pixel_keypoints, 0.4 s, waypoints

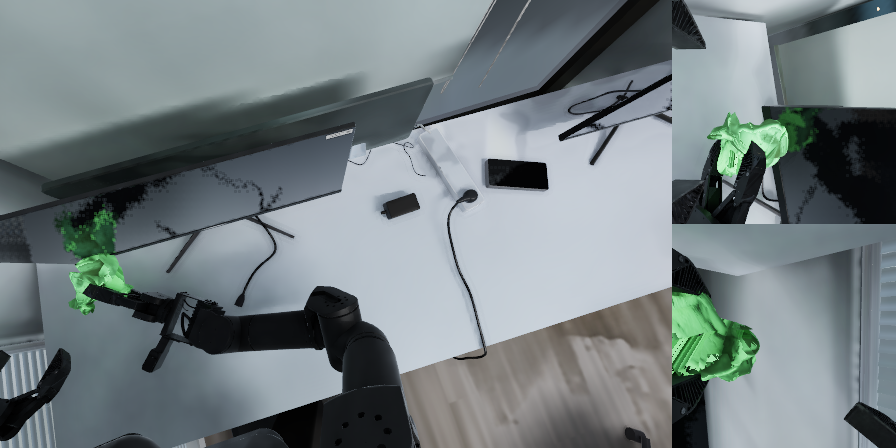R -532 142 731, -95 -32 -2, 8 -19 -98, 64. L -569 230 636, -3 -69 73, 100 -3 0, 108. Camera 871, 1 -21 -98

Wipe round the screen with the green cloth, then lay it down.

R316625494271599470258599522
